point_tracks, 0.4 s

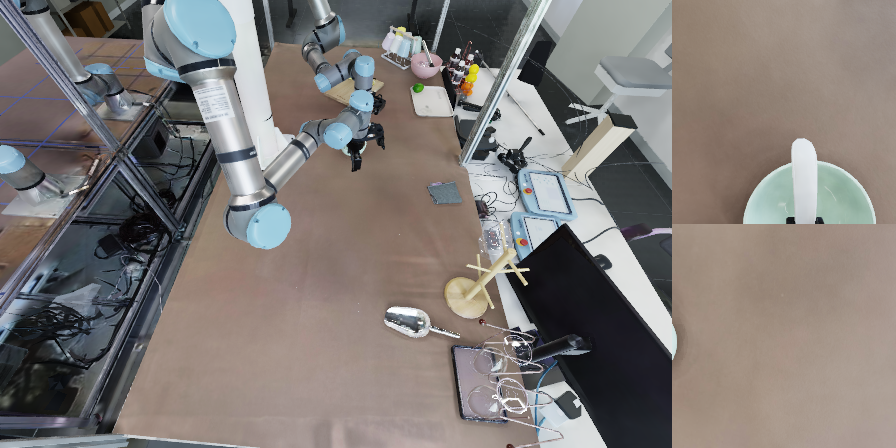R 65 -252 1166, -5 42 91, 17 90 -41, 87. L 119 -447 1375, 2 59 81, -50 70 -50, 14. Camera 1005, 1 -57 -82
0: (355.2, 141.9, 1.057)
1: (349.6, 151.5, 1.188)
2: (354.6, 172.9, 1.144)
10: (362.1, 107.6, 1.279)
11: (359.2, 132.6, 1.367)
12: (362.5, 128.7, 1.384)

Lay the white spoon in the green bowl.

0: (355.3, 141.8, 1.057)
1: (349.7, 151.5, 1.188)
2: (354.7, 172.9, 1.144)
10: (361.4, 108.2, 1.274)
11: (359.2, 132.4, 1.366)
12: (361.2, 130.1, 1.376)
